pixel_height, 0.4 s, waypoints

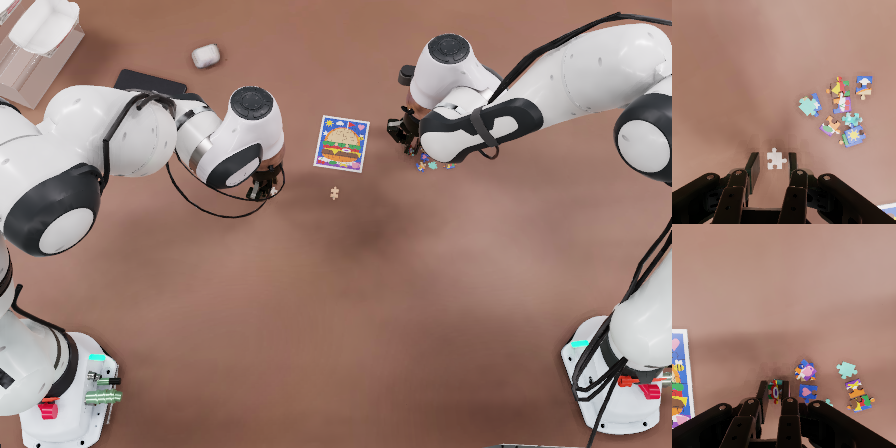R 166 1276 645, -6 100 0, 99 6 -11, 17. L -141 1276 551, -2 100 1, 36 0 93, 29. Camera 1302, 0 94 34, 100 0 0

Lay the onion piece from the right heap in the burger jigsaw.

R412148026500500500499 L272188019498497497501
